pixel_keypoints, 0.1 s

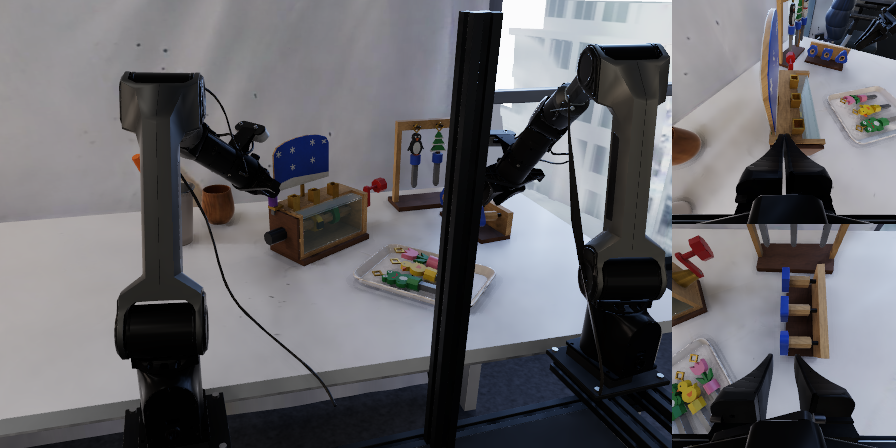R 325 -54 1186, -27 61 75, 93 -5 37, 27. L -126 -66 1119, 55 37 74, 69 29 -66, 0. Camera 528, 0 -92 -40

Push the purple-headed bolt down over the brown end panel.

R684402500644462499664461501 L387388486433433488426429488
